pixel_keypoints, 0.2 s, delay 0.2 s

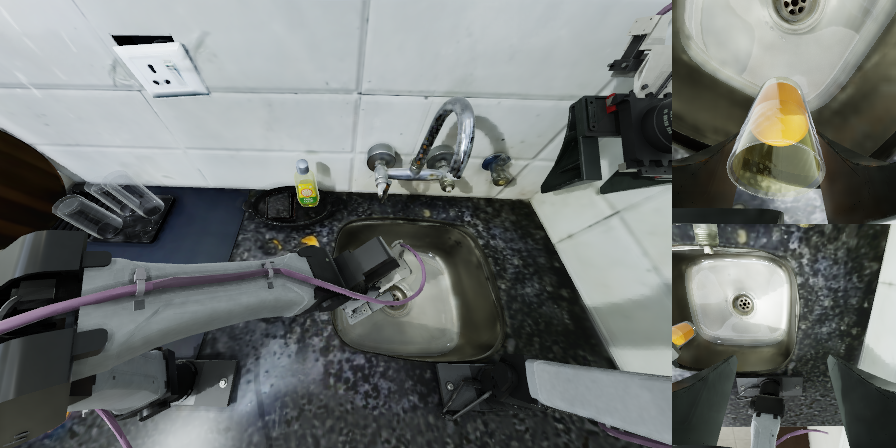R 360 -61 322, 1 9 100, 100 1 -1, 87. L 45 169 517, 40 30 86, 42 77 -47, 63. Camera 543, 0 -51 -86

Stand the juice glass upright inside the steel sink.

R871387500 L524605589535622599526600558
